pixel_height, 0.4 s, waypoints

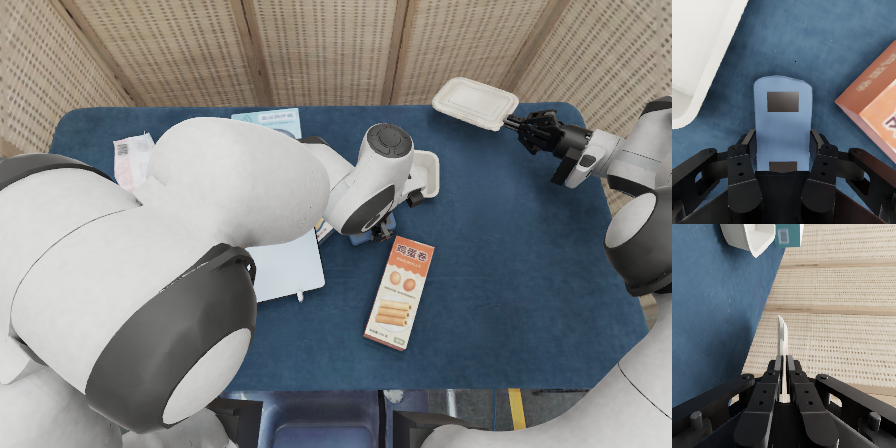R 406 711 547, -80 18 58, -15 -98 10, 4. L 78 795 328, 0 100 0, 40 0 -92, 49. Camera 826, 0 92 38, 100 0 0

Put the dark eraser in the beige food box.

R513122115500500500496 L372219061500500500460
